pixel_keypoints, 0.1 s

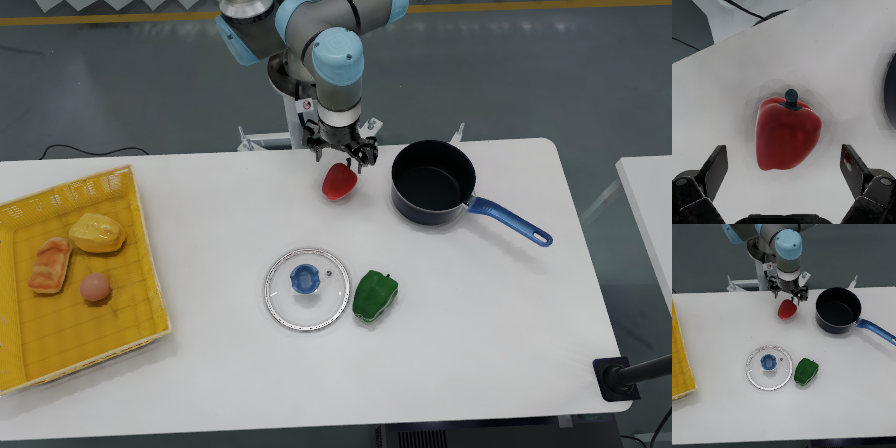R 8 -125 967, 2 45 90, 94 30 -16, 89. Camera 895, -1 -44 -90

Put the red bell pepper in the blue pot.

R505358505481400505532424504
